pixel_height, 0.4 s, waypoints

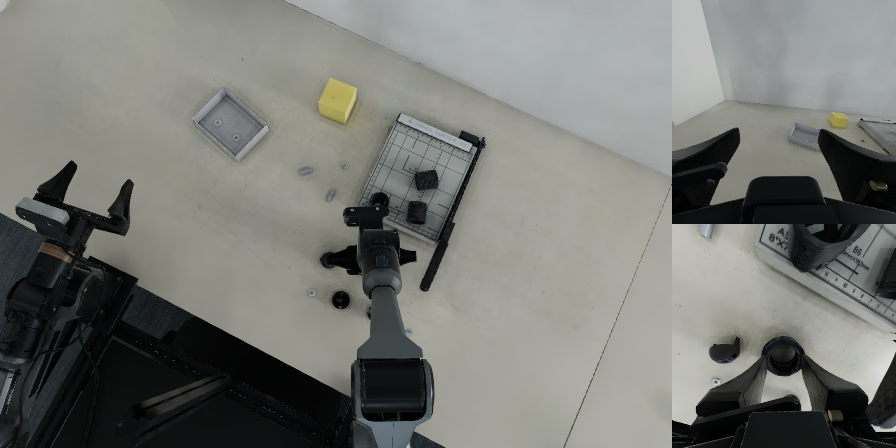R 66 1064 131, 0 100 1, 100 -1 3, 42. L -405 895 254, 31 15 94, 95 -2 -32, 99. Camera 1101, 0 98 19, 100 0 0

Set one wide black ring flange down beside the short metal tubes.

R357248066498499500486
